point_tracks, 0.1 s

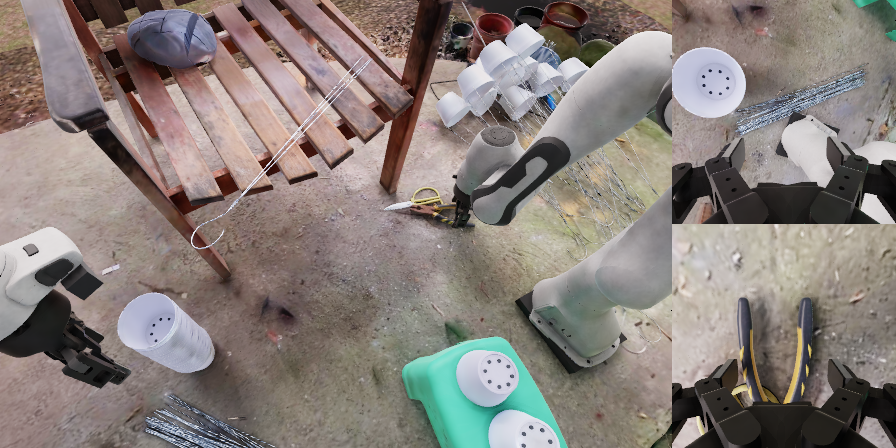R 349 -33 1083, 1 48 88, -16 87 -47, 81. L -311 179 501, 20 60 77, 76 40 -51, 73. Camera 969, 0 -48 -88
0: (468.3, 189.7, 0.977)
1: (455.8, 198.3, 1.106)
2: (455.5, 227.7, 1.059)
10: (32.0, 320.9, 0.408)
11: (122.0, 377.7, 0.477)
12: (91.2, 337.4, 0.525)

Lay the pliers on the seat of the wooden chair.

0: (464.2, 190.2, 0.990)
1: (452.3, 198.4, 1.119)
2: (451.7, 227.6, 1.072)
10: (32.1, 320.7, 0.408)
11: (122.0, 377.7, 0.477)
12: (91.2, 337.4, 0.525)
